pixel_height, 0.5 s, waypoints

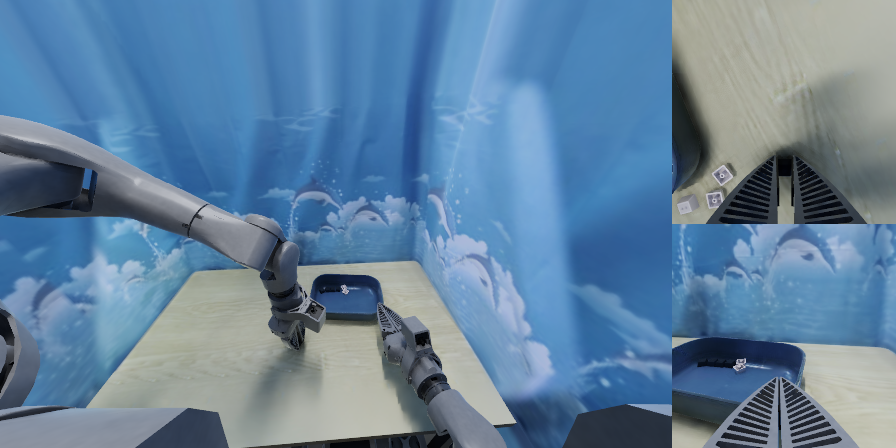R 134 540 391, -22 26 94, 97 0 23, 0. L -117 582 308, 2 100 3, -40 4 -92, 15. Base. Camera 602, -1 51 86, 100 1 0

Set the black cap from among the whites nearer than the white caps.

R381308062500500500500 L298342019500500500513 B500500500
